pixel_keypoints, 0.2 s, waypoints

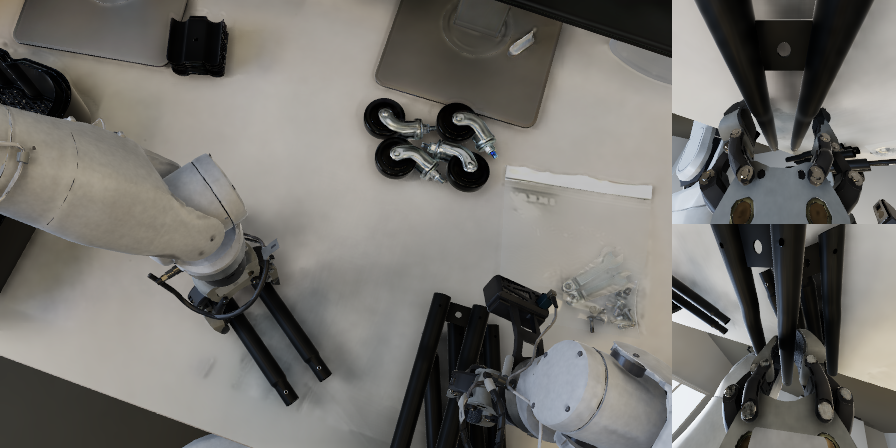R 150 200 804, -32 19 93, 89 38 23, 22. L -118 96 886, 12 44 89, 80 -57 17, 78. Camera 898, 0 -30 -96

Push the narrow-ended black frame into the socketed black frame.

R666746499605724504619735498 L369554501413584498380628504
